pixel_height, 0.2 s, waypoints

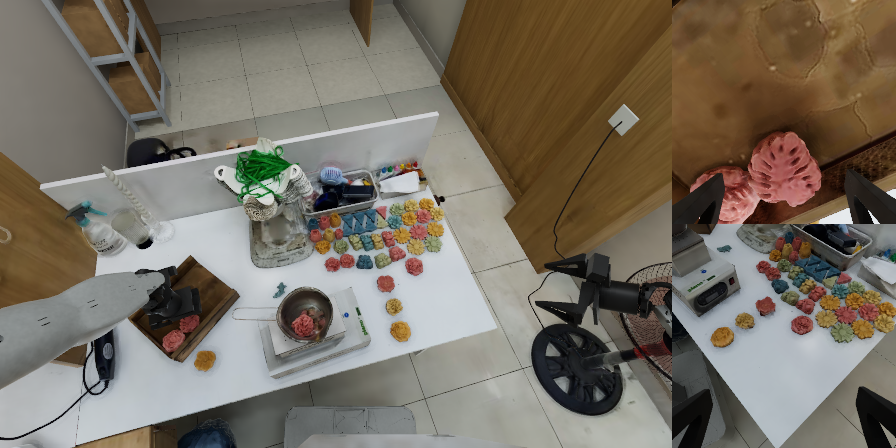R 444 668 235, -73 56 39, 47 0 88, 89. L -397 882 227, 1 100 0, 94 -1 35, 75. Base. Head 0 60. Camera 959, 0 87 50, 100 0 0

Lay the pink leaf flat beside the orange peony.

R547285292500500499501 L187316063500501501501 B500500500 E500500
